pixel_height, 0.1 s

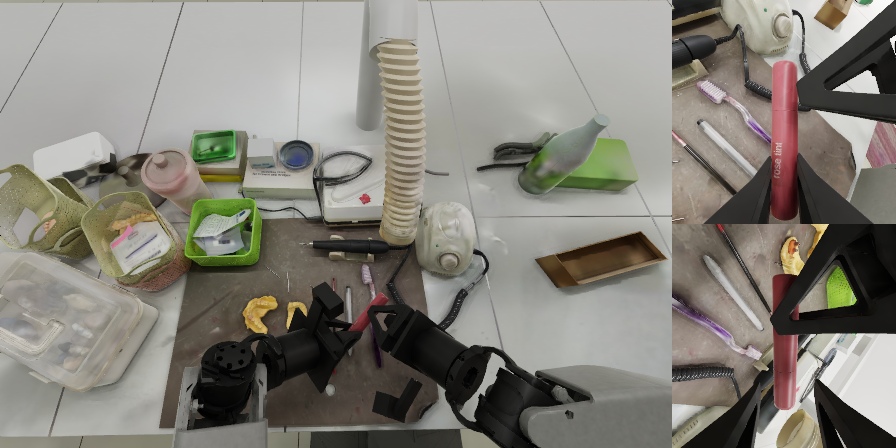R 72 493 60, -52 68 52, -65 -71 28, 42. L 24 524 39, 75 60 29, 59 -39 -71, 18. Camera 633, 0 91 41, 100 0 0

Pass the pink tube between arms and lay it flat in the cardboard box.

R375313126500500499501 L352333109500501500482
